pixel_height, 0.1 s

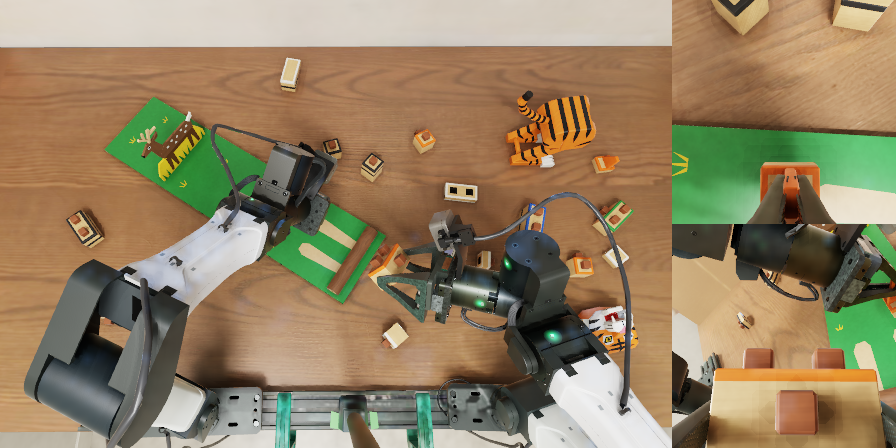R 84 589 134, -91 30 29, 41 60 68, 64. L -40 715 293, 29 84 46, 87 -3 -50, 5. Camera 784, 0 95 33, 100 0 0

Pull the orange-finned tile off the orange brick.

R395268201503501500459 L310213044493500507495
